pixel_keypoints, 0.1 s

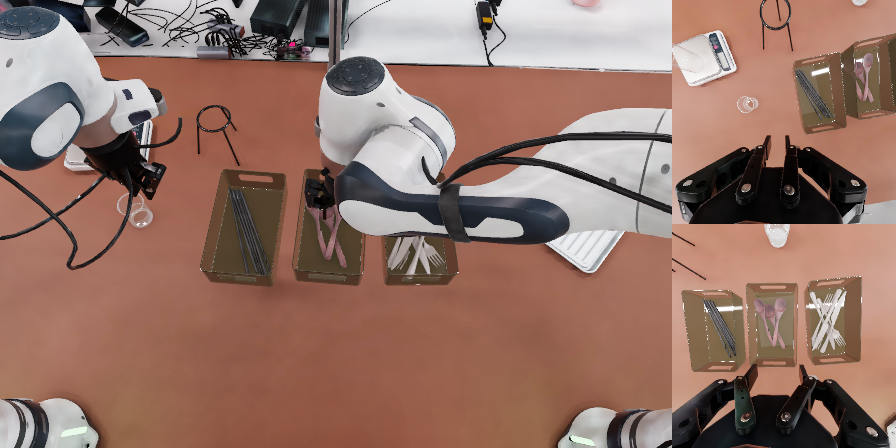R 17 -17 835, -1 44 90, 100 7 -2, 71. L -348 -61 802, -2 45 89, 97 24 -9, 27. Camera 961, 2 -45 -89

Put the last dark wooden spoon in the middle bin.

done
